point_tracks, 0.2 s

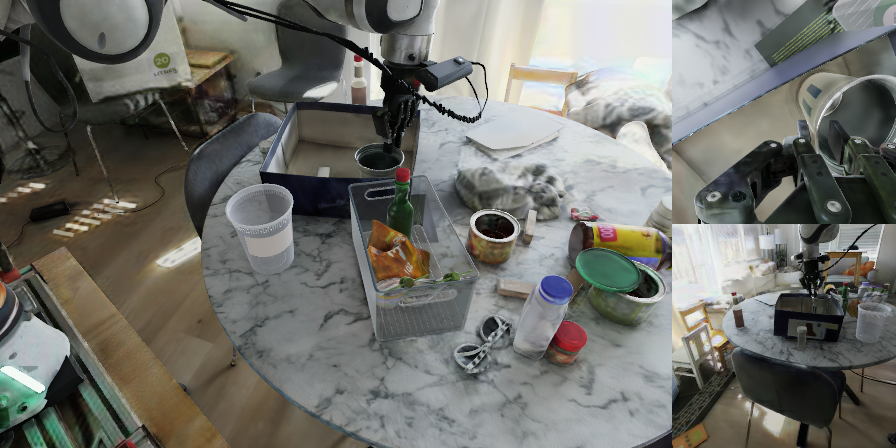R 115 -160 814, -4 80 59, -65 43 -63, 24. Camera 569, -6 -73 -68
0: (400.1, 86.4, 0.743)
1: (398.1, 142.4, 0.828)
2: (386.2, 149.0, 0.801)

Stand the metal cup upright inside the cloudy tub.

0: (399.5, 92.9, 0.749)
1: (397.9, 147.2, 0.836)
2: (385.9, 154.3, 0.809)
